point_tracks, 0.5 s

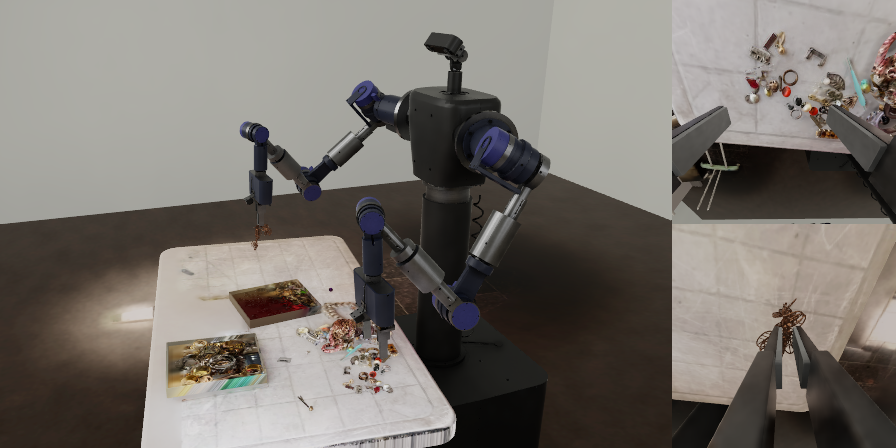R -265 -9 2192, -4 94 32, -39 -31 87, 10. L 93 285 1490, 4 94 34, -34 -31 89, 90. Camera 880, 0 -94 -34
0: (260.6, 188.6, 2.153)
1: (261.7, 222.8, 2.179)
2: (259.3, 220.2, 2.205)
10: (373.8, 298.0, 1.449)
11: (366.1, 332.4, 1.538)
12: (384.4, 354.4, 1.441)

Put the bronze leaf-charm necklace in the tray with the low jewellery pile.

0: (261.8, 178.8, 2.105)
1: (261.4, 213.5, 2.134)
2: (259.6, 211.8, 2.151)
10: (373.8, 298.0, 1.449)
11: (366.1, 332.4, 1.539)
12: (384.4, 354.4, 1.441)
